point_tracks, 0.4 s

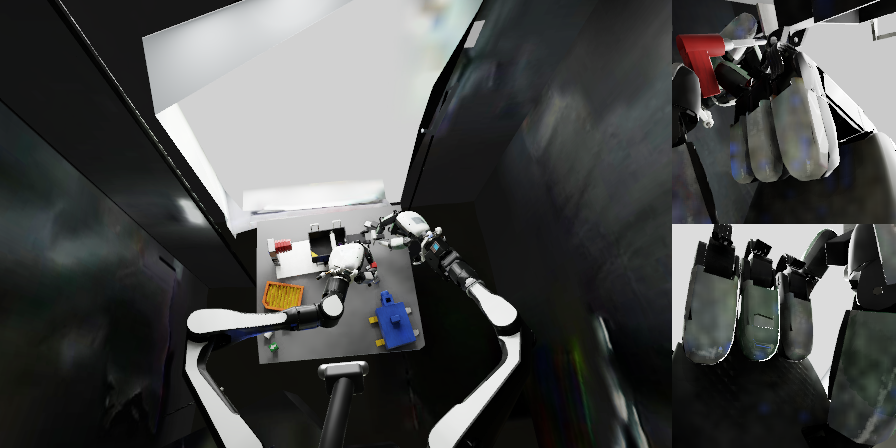R 136 42 1218, -99 14 2, 12 92 -38, 12, tips 47 87 67, 52 52 73, 23 78 2, 36 76 -13, 48 75 -28. L 105 122 1127, 90 1 44, -18 -90 40, 12, tips 30 -94 63, 34 -60 68, 9 -85 -1, 27 -83 -16, 40 -82 -29. Camera 1189, -2 -43 -90
0: (418.1, 232.0, 1.215)
1: (378.9, 232.7, 1.224)
2: (380.6, 242.3, 1.212)
3: (0.047, 0.087, 0.067)
4: (0.052, 0.052, 0.073)
5: (0.023, 0.078, 0.002)
6: (0.036, 0.076, -0.013)
7: (0.048, 0.075, -0.028)
10: (335.0, 268.2, 1.074)
11: (371.4, 261.3, 1.133)
12: (373.9, 271.8, 1.120)
13: (0.030, -0.094, 0.063)
14: (0.034, -0.060, 0.068)
15: (0.009, -0.085, -0.001)
16: (0.027, -0.083, -0.016)
17: (0.040, -0.082, -0.029)

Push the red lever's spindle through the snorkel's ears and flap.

0: (413.8, 233.4, 1.216)
1: (374.9, 235.4, 1.219)
2: (375.9, 241.4, 1.212)
10: (335.0, 268.2, 1.074)
11: (371.9, 263.3, 1.130)
12: (373.4, 269.8, 1.123)
13: (0.030, -0.095, 0.063)
